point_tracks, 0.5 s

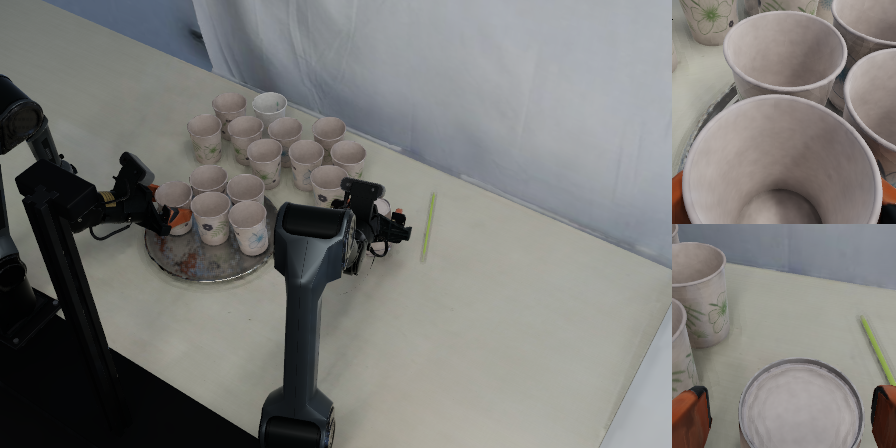R 69 -24 1580, 27 -33 90, 95 21 -21, 83. L -303 -37 1625, 68 -6 73, 63 56 -54, 66. Camera 1215, 0 -69 -72
0: (357.7, 233.2, 1.471)
1: (347.0, 204.9, 1.590)
2: (401.3, 216.8, 1.569)
10: (118.5, 207.1, 1.537)
11: (186.2, 217.2, 1.602)
12: (161.9, 192.0, 1.648)

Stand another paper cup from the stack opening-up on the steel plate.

0: (359.8, 231.9, 1.475)
1: (358.2, 205.0, 1.590)
2: (394.4, 213.2, 1.576)
10: (119.3, 210.0, 1.541)
11: (189.2, 220.9, 1.602)
12: (160.3, 191.5, 1.656)
